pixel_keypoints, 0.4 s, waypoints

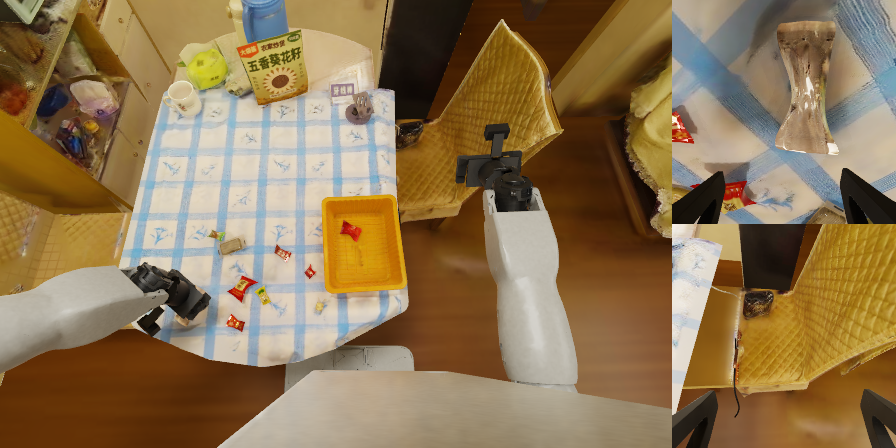R 351 -159 805, 10 -51 85, 99 -4 -14, 89. L -358 185 838, 3 32 95, -80 -56 21, 70. Base. Head 0 69. Camera 932, 0 -36 -93

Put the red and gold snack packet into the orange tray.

R659432500 L379582523388571525413609518 B500500500
